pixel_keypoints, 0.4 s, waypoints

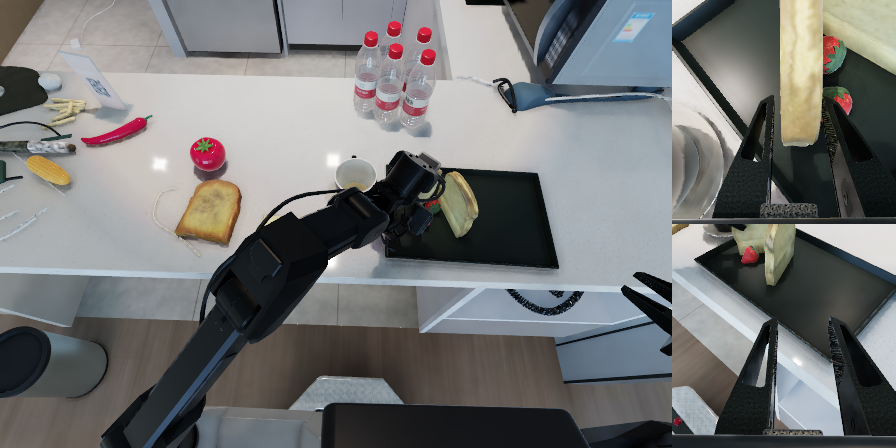R 452 93 523, -59 -56 57, 79 -55 27, 30. L 155 -44 713, 47 -16 87, 74 60 -29, 30. Camera 693, 0 -45 -89

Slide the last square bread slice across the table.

R878650468777597471793557488 L552478466583481469561455473
